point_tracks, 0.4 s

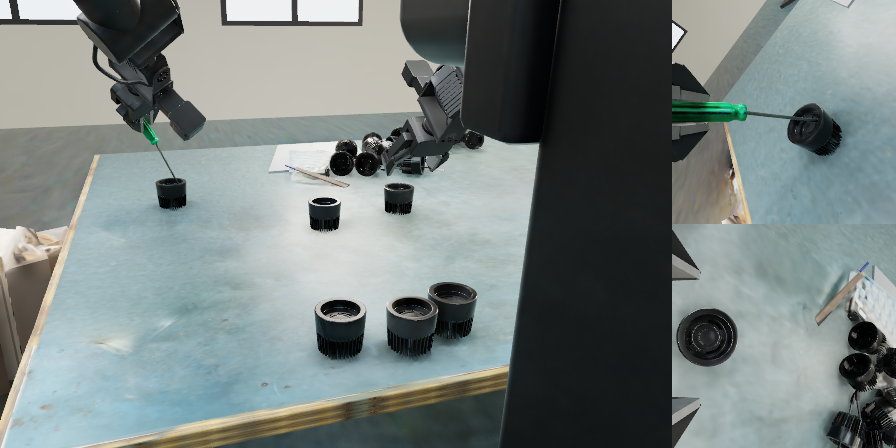R 138 -106 1096, -26 51 82, 92 -12 37, 87. L -358 -191 1054, -28 31 91, -63 66 -42, 17. Camera 371, 1 -94 -34
0: (432.8, 128.0, 0.997)
1: (383.2, 171.3, 1.076)
2: (432.0, 166.3, 1.115)
10: (140.0, 85.6, 0.945)
11: (134.0, 125.9, 1.046)
12: (149.4, 114.2, 1.061)

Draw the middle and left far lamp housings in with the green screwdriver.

0: (432.7, 127.9, 0.997)
1: (382.8, 171.2, 1.076)
2: (432.1, 166.2, 1.115)
10: (145.8, 81.1, 0.932)
11: (145.4, 121.7, 1.037)
12: (153.9, 115.5, 1.045)
